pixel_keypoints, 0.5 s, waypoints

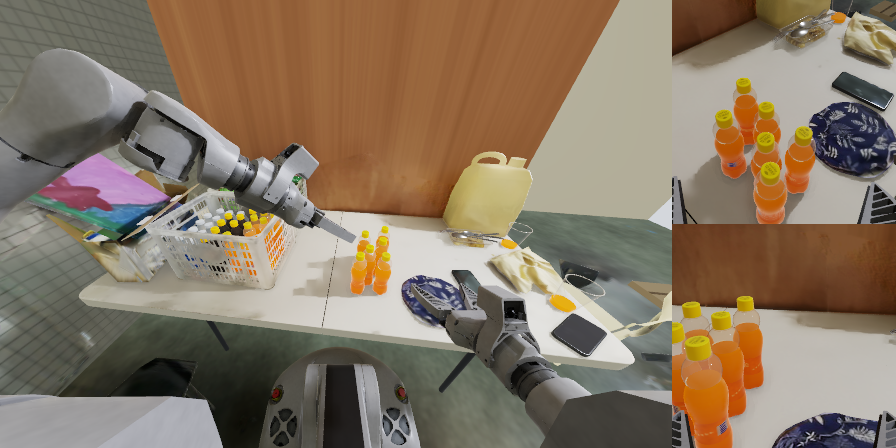R 268 170 506, -3 -20 98, 100 0 3, 119. L -2 4 481, 60 33 73, 58 45 -68, 119. Base. Camera 600, 1 -84 -55

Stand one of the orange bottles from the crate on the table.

R633642499 L464474500 B520491504
